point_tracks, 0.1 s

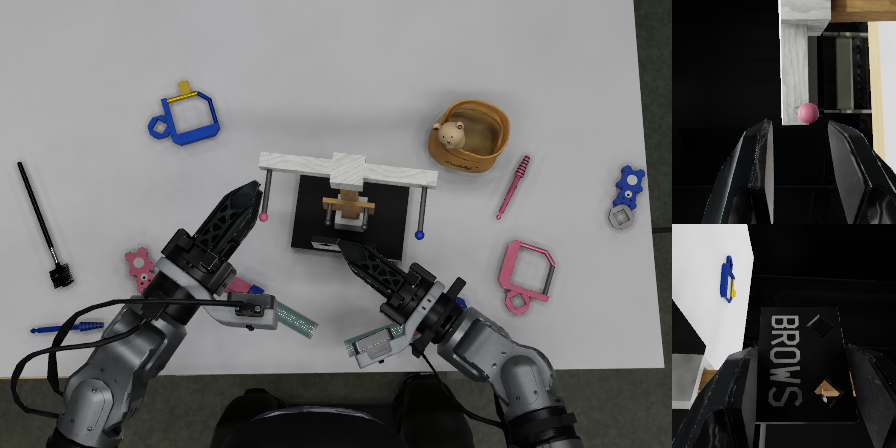R 12 28 923, -80 -59 12, -4 -15 -99, 48. L -78 -26 814, 59 -79 15, 1 20 98, 31. Camera 1028, 0 -18 -98
0: (441.2, 320.0, 0.908)
1: (348.5, 254.4, 0.956)
2: (347.1, 246.4, 0.889)
10: (170.5, 300.8, 0.795)
11: (254.4, 202.3, 0.839)
12: (248.6, 189.5, 0.789)

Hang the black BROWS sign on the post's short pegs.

0: (440.6, 320.3, 0.908)
1: (347.8, 251.9, 0.934)
2: (347.2, 249.0, 0.911)
10: (170.9, 300.8, 0.796)
11: (254.6, 202.3, 0.839)
12: (248.9, 189.5, 0.789)
